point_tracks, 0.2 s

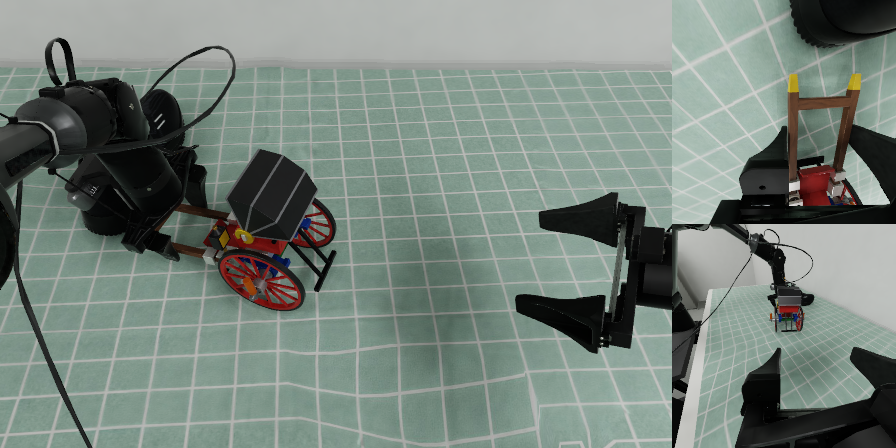R 193 34 497, -86 -9 51, 41 -71 57, 99. L -200 5 692, 14 53 84, 32 -83 46, 73. Camera 577, 1 -63 -77
0: (695.3, 278.1, 0.436)
1: (528.9, 310.7, 0.463)
2: (553.0, 215.8, 0.531)
10: (142.5, 171.9, 0.591)
11: (199.0, 199.2, 0.714)
12: (166.6, 258.0, 0.671)

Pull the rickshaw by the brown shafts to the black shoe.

0: (695.3, 277.9, 0.436)
1: (528.9, 311.0, 0.463)
2: (552.9, 215.4, 0.531)
10: (148.3, 177.9, 0.599)
11: (203.1, 203.6, 0.721)
12: (172.8, 260.5, 0.680)
